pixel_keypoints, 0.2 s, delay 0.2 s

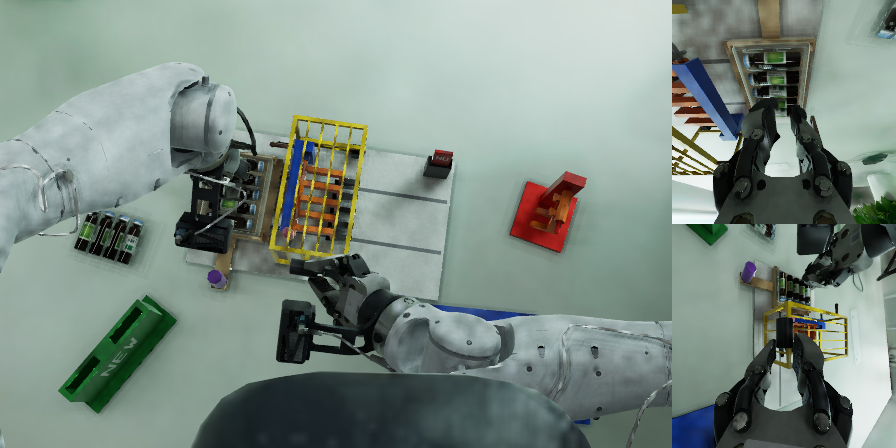R -24 60 892, -63 -36 69, 13 -92 -37, 21. L -164 -63 986, 0 24 97, -99 -15 4, 15. Camera 1028, 0 -24 -97

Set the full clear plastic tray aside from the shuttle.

R543633499477602503483539495 L371391500360428501412440499
